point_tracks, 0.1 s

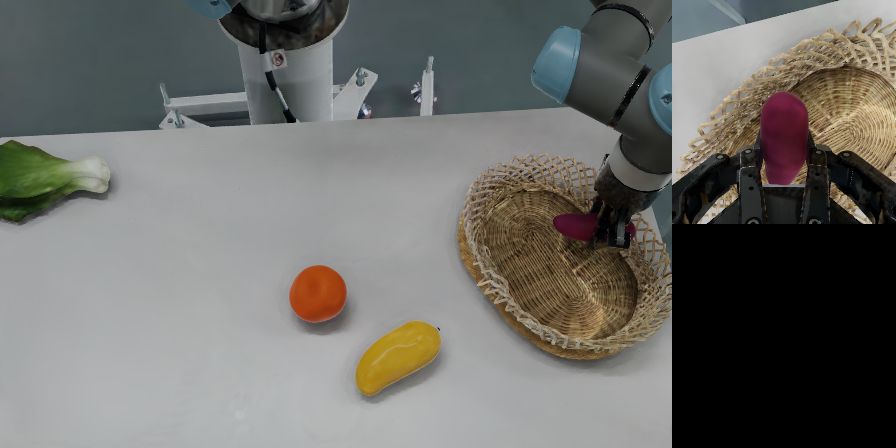R 362 8 1027, -1 47 88, -15 87 -46, 41. Camera 973, 0 -46 -89
0: (627.2, 185.4, 0.920)
1: (596.0, 210.8, 1.040)
2: (596.5, 249.0, 1.013)

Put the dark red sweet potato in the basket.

0: (621.0, 194.3, 0.940)
1: (591.3, 230.5, 1.051)
2: (591.4, 243.1, 1.041)
